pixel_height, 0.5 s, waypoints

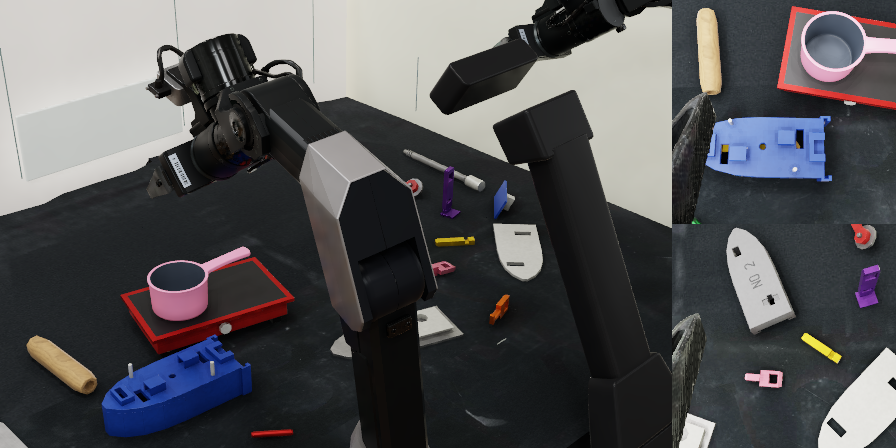R 247 510 1401, -60 59 53, 74 16 65, 94. L -167 511 1031, -48 60 64, 75 -9 65, 94. Camera 843, 0 49 87, 100 0 0

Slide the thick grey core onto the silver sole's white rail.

R478078324468494505500 L203178325497503471500
